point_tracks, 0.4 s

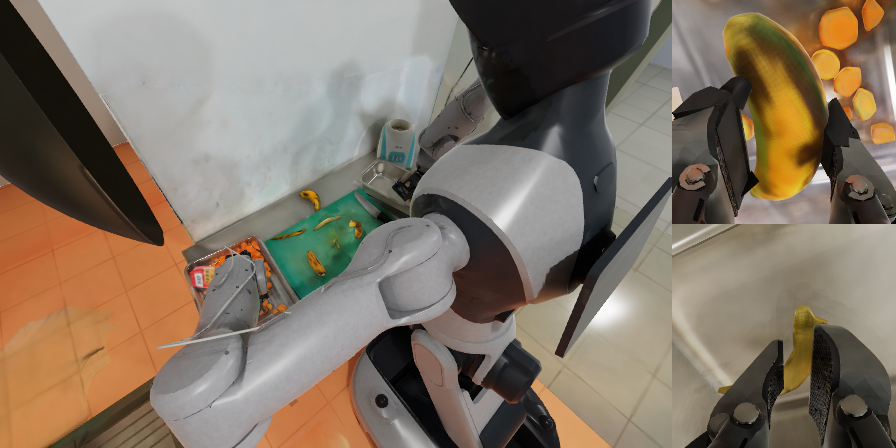R 297 -95 1130, -7 66 75, -50 -68 54, 13. L -240 224 858, -17 42 89, 96 -15 25, 32. Camera 859, 0 -62 -78
0: (424.4, 173.7, 1.040)
1: (418.0, 201.5, 1.121)
2: (412.3, 195.9, 1.139)
10: (248.0, 293.1, 0.751)
11: (261.1, 300.4, 0.864)
12: (242.5, 304.3, 0.851)

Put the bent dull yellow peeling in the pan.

0: (423.4, 176.0, 1.049)
1: (416.5, 202.8, 1.132)
2: (411.9, 198.2, 1.146)
10: (249.4, 296.6, 0.761)
11: (260.8, 303.5, 0.873)
12: (244.4, 307.3, 0.861)
